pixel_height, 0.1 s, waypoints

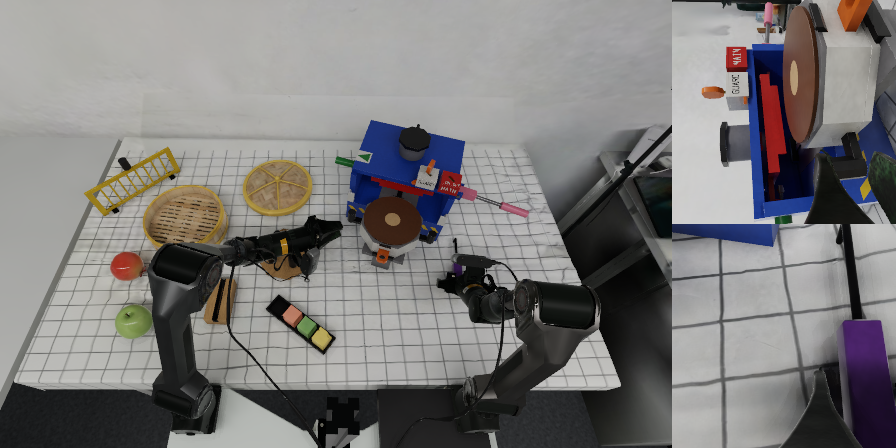R 354 898 421, 7 73 68, 99 0 -10, 41. L 19 773 489, 91 14 38, -13 99 -5, 26. Camera 910, 2 84 55, 100 -2 0

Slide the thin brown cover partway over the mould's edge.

R461276049501500500502 L336230136501500500499
